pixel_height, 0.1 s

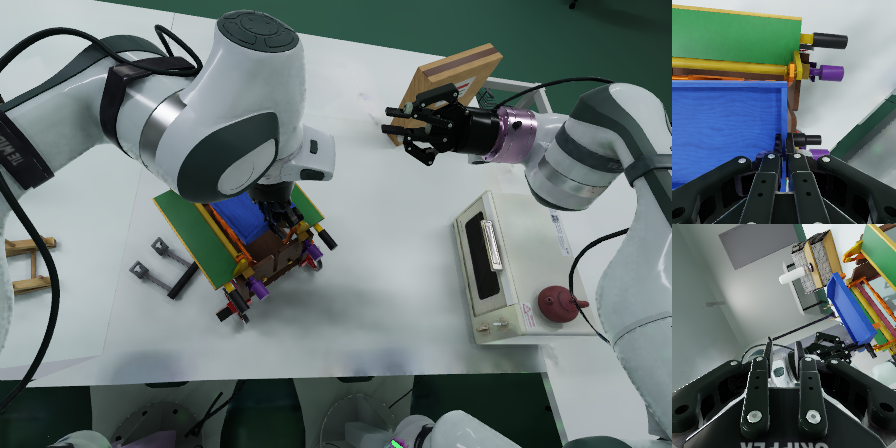R 166 397 385, -100 7 5, 5 92 -39, 26. L -11 542 263, 5 100 -4, 69 -7 -72, 6. Camera 868, 17 89 43, 98 -19 0

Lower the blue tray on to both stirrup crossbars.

R391121470500500500501 L268222313503506504494
